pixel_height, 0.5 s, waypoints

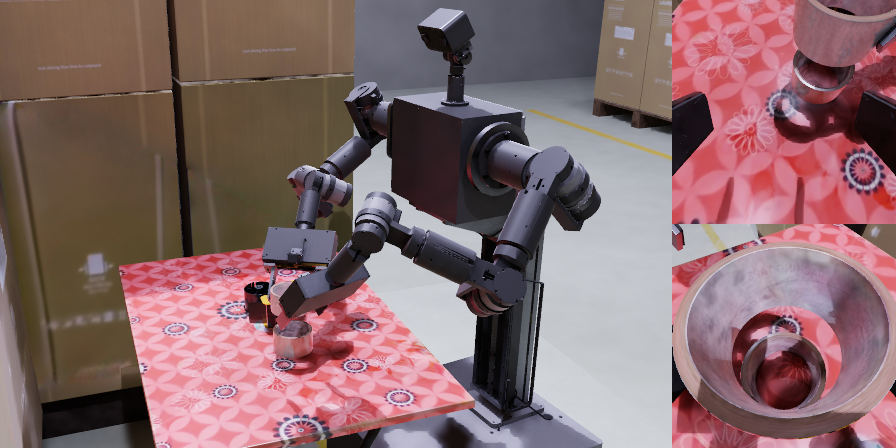R -97 723 1522, -15 63 -76, -98 1 20, 85. L -71 705 1398, -42 75 51, 77 -1 64, 86. Base. Camera 847, 0 34 94, 100 0 0

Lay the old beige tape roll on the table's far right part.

R236292111500543496459 L301315142500500500500 B500500500
